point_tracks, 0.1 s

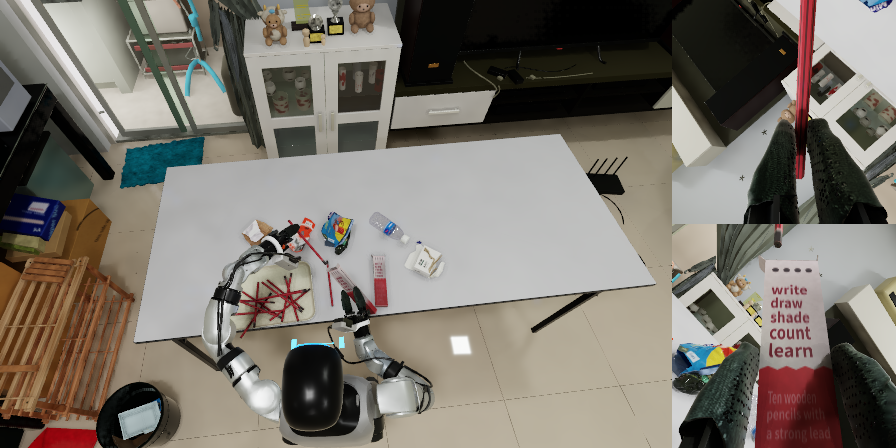R 43 206 1080, -27 -95 16, 64 -31 -71, 42. L -121 13 1026, 54 -49 68, -64 28 72, 6. Camera 1185, 0 -54 -84
0: (361.6, 331.5, 1.061)
1: (343.6, 293.7, 1.102)
2: (357.2, 290.2, 1.059)
10: (265.5, 251.2, 0.945)
11: (291.4, 229.6, 1.036)
12: (296.3, 227.2, 1.017)

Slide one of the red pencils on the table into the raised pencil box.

0: (360.5, 331.6, 1.060)
1: (346.7, 292.7, 1.086)
2: (351.1, 291.6, 1.072)
10: (265.6, 251.0, 0.944)
11: (292.1, 229.2, 1.033)
12: (295.9, 227.3, 1.018)
